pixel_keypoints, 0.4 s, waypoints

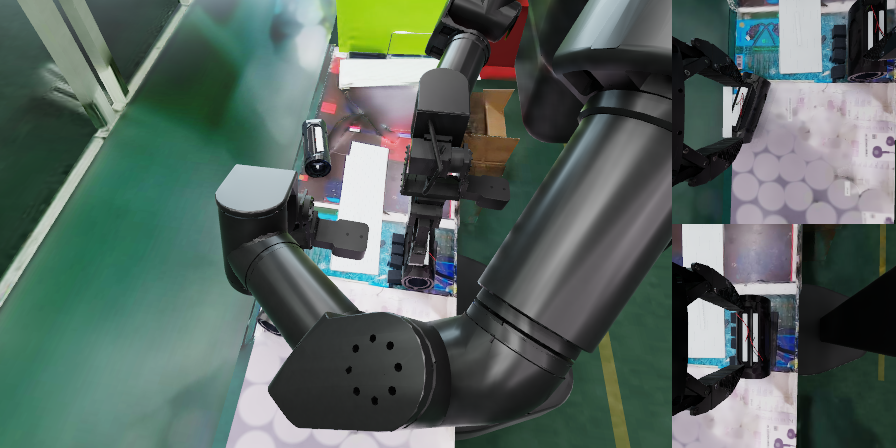R 158 37 888, 1 56 83, -14 82 -56, 84. L -80 108 796, 0 55 83, -14 82 -55, 79. Camera 828, -1 -56 -83

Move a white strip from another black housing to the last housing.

R587480513578502509576564514 L449540500451624504461558497
